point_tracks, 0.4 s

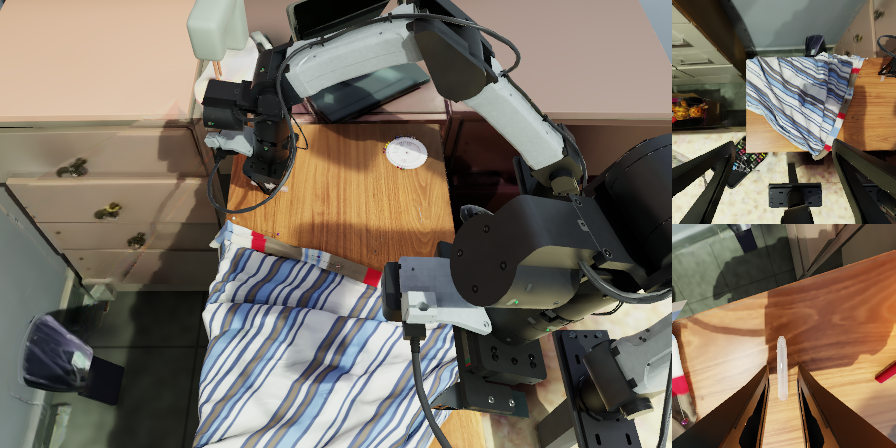R -115 -73 991, -12 52 85, 27 -80 53, 31. L 93 113 514, -47 49 73, -1 -84 55, 98. Camera 797, 0 -56 -83
0: (271.9, 138.1, 0.889)
1: (265.8, 193.6, 0.977)
2: (275.2, 171.6, 1.004)
10: (534.6, 296.2, 0.426)
11: (431.4, 289.4, 0.546)
12: (446.0, 414.2, 0.482)

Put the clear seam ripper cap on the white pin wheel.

0: (272.4, 138.7, 0.890)
1: (267.0, 193.0, 0.980)
2: (275.4, 173.2, 1.004)
10: (534.7, 296.1, 0.426)
11: (431.3, 289.3, 0.546)
12: (445.9, 414.0, 0.481)
